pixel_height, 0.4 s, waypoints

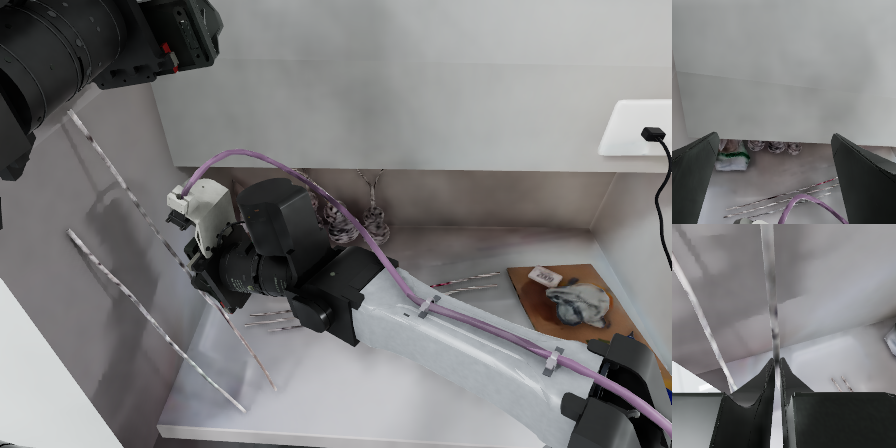R -182 434 394, -86 31 40, 40 -8 91, 4. L -149 118 404, 14 -6 99, 97 -21 -15, 87. Camera 720, 0 65 76, 100 0 0

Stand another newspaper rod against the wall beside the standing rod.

R190280284502504504496 L164026601499499501500
